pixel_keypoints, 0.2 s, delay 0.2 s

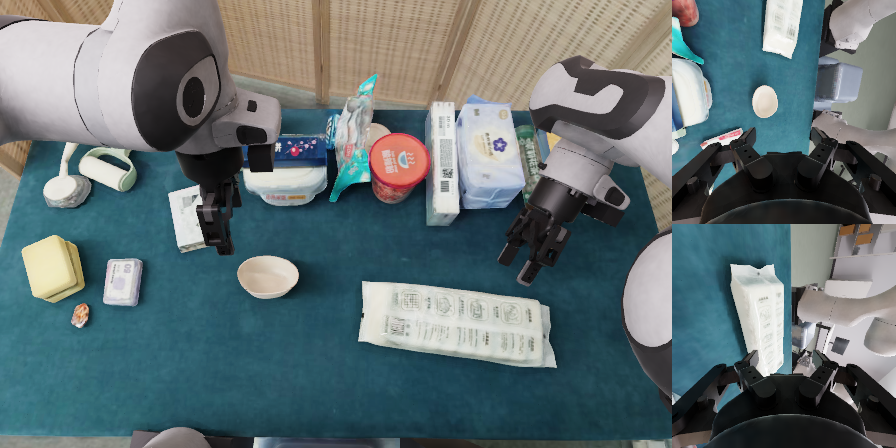R 295 77 700, -42 88 24, -5 24 -97, 85. L -149 2 592, 0 69 73, 4 73 -69, 85. Camera 832, 1 -36 -93

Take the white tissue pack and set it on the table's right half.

R715472497665551502688587496 L376400500390547497400462502
